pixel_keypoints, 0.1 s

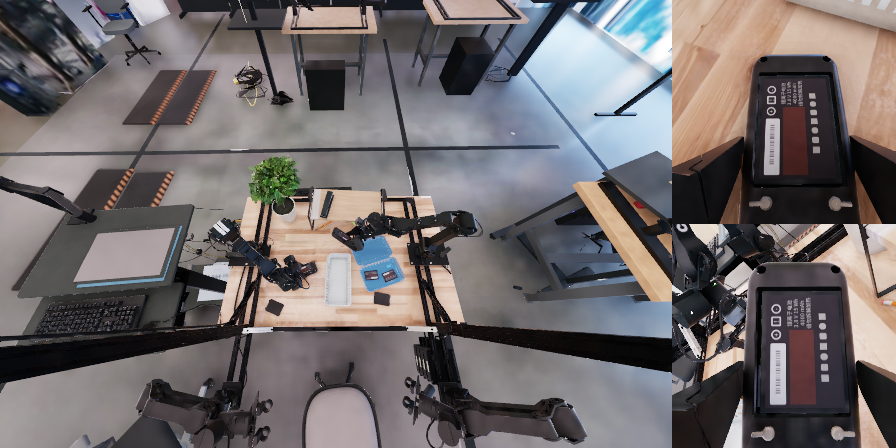R 51 69 907, -87 28 40, 22 -51 83, 69. L -181 258 1026, 60 12 79, 37 84 -40, 69. Camera 1051, -1 -44 -90

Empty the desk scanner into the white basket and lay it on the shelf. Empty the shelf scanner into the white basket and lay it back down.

R530523504508546477505530464 L449573500470580503465561497
